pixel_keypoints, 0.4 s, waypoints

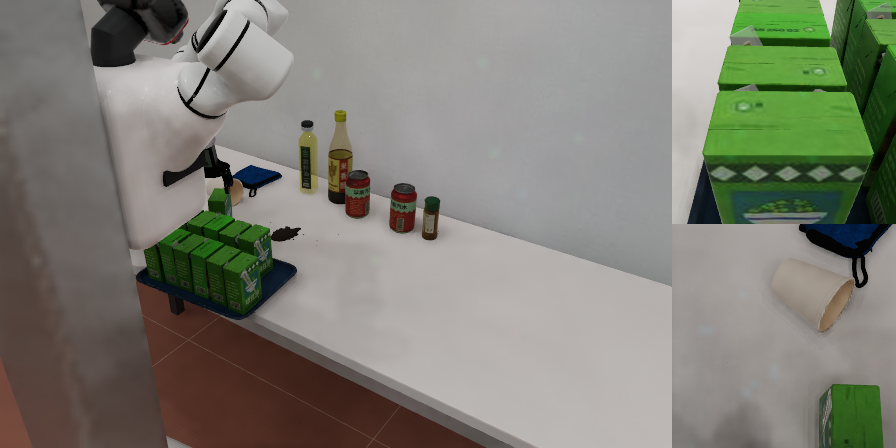R -279 -85 1430, 3 65 76, 100 4 -7, 55. L -365 71 1409, 63 78 5, -49 44 -75, 0. Camera 788, 0 -86 -51

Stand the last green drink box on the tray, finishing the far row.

R374401531365456529400458529 L304485500335550500341544500
